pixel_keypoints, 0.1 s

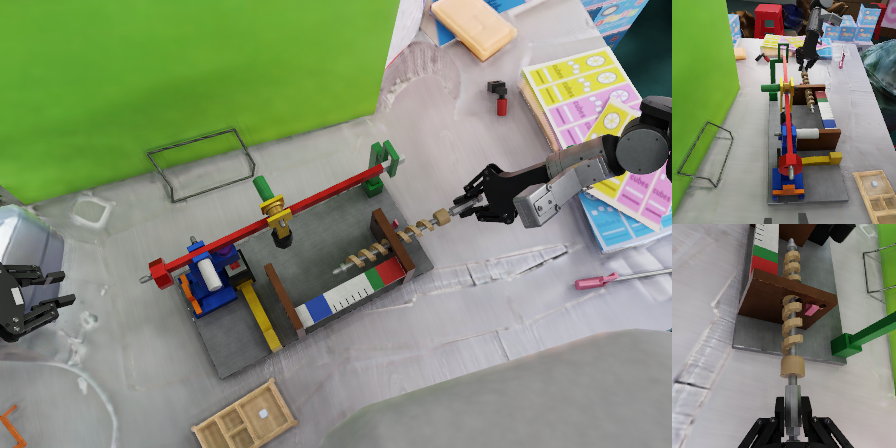R 195 -28 921, -76 28 58, -42 -90 -12, 14. L -326 77 711, 70 -15 70, 47 83 -30, 25. Camera 928, 0 -34 -94

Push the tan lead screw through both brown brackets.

R699439499626485498621468499 L122636500231625499216570501
